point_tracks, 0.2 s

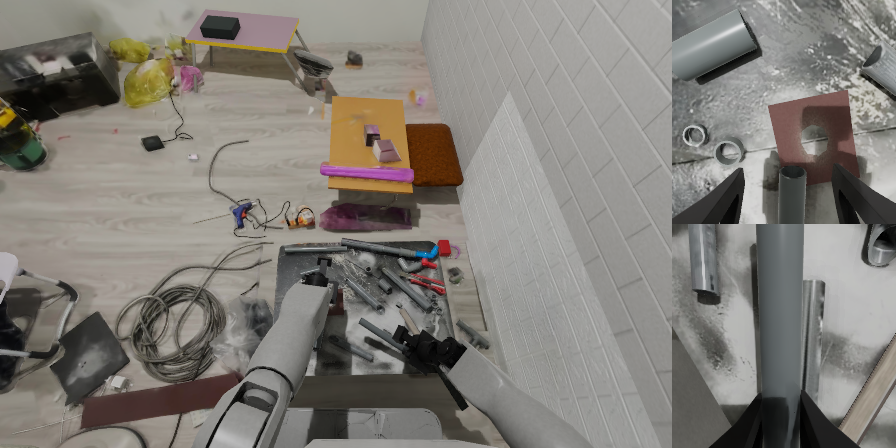R 214 381 1002, -38 27 89, 50 -75 44, 21. L -43 221 1074, 5 26 96, 99 12 -9, 54. Base. Camera 1126, 0 -50 -86
0: (432.1, 353.1, 0.895)
1: (404.1, 356.4, 0.993)
2: (409.6, 343.9, 1.011)
10: (319.1, 289.8, 0.959)
11: (334.2, 294.0, 1.071)
12: (311.5, 290.8, 1.078)
base: (0.000, 0.000, 0.000)

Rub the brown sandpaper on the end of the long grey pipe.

0: (435.5, 355.3, 0.893)
1: (408.6, 354.5, 0.996)
2: (411.4, 348.5, 1.004)
